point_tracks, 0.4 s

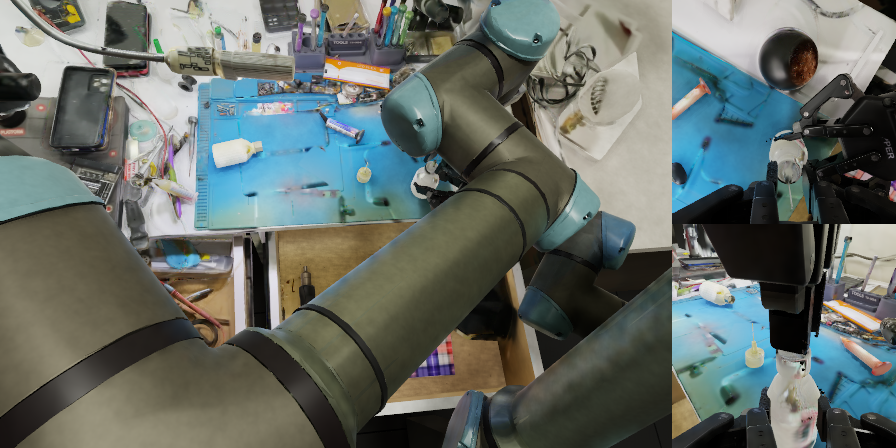R 167 -78 815, -74 -35 57, 58 -76 29, 36. L 167 -104 745, -5 32 95, 56 79 -24, 23. Camera 776, 6 -32 -94
0: (490.4, 202.9, 0.747)
1: (420.1, 192.5, 0.807)
2: (436.2, 170.0, 0.823)
10: (459.3, 122.9, 0.631)
11: (444.8, 171.4, 0.740)
12: (428.8, 151.5, 0.750)

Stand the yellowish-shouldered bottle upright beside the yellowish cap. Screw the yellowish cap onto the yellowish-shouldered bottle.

0: (493.6, 204.0, 0.745)
1: (418.0, 200.7, 0.800)
2: (443.6, 164.8, 0.827)
10: (461.5, 113.1, 0.605)
11: (444.5, 164.5, 0.714)
12: (428.7, 144.9, 0.724)
